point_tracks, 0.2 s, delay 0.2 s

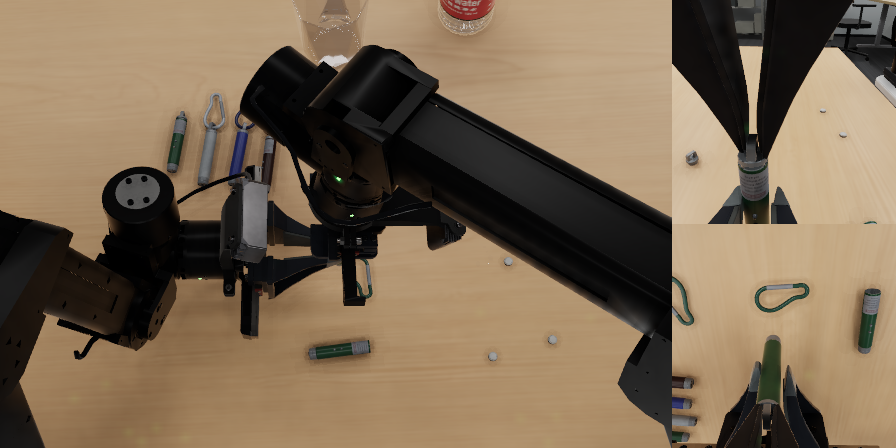R 1 10 792, -9 34 93, 2 94 -34, 3. L -5 25 833, 100 0 4, 1 94 -35, 12. Camera 864, -5 -35 -94
0: (350.9, 184.3, 0.680)
1: (337.0, 223.2, 0.796)
2: (337.5, 246.6, 0.788)
10: (205.3, 250.3, 0.828)
11: (330.5, 266.1, 0.828)
12: (330.1, 234.9, 0.839)

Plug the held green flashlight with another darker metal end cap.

0: (349.3, 185.0, 0.681)
1: (336.8, 214.5, 0.800)
2: (337.6, 256.7, 0.786)
10: (205.5, 250.6, 0.828)
11: (330.6, 260.6, 0.829)
12: (330.4, 241.0, 0.836)
